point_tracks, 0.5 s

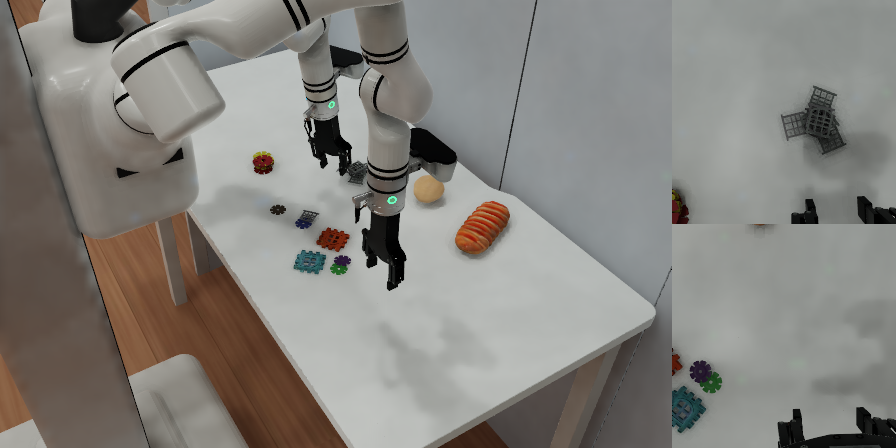R 74 75 1117, 0 75 66, 52 56 -65, 54. L -6 -119 1415, 11 67 74, 83 35 -44, 42. Camera 909, 0 -76 -65
0: (385.3, 213.5, 1.038)
1: (369.5, 257.3, 1.141)
2: (395.4, 285.3, 1.093)
10: (325.7, 118.8, 1.326)
11: (345.9, 169.8, 1.401)
12: (320.5, 160.2, 1.429)

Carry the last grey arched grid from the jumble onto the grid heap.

0: (385.2, 213.5, 1.038)
1: (369.4, 257.2, 1.141)
2: (395.4, 285.3, 1.093)
10: (302.9, 146.4, 1.285)
11: (320.1, 200.5, 1.357)
12: (290.0, 194.1, 1.372)
